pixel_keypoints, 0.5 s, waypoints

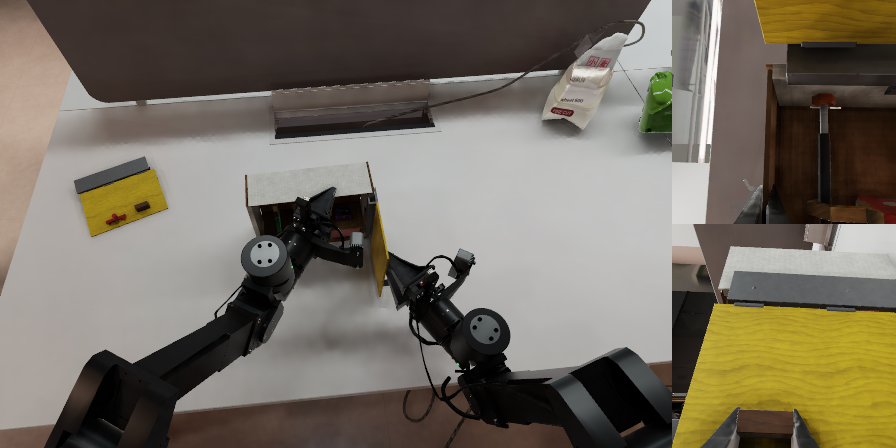R 88 62 697, -59 -69 42, 0 52 85, 26. L -9 -48 711, 48 -77 42, 2 49 87, 3. Camera 748, 0 -51 -86

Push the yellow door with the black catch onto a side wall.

R602629517554538523552551508 L457543502495463501495454508
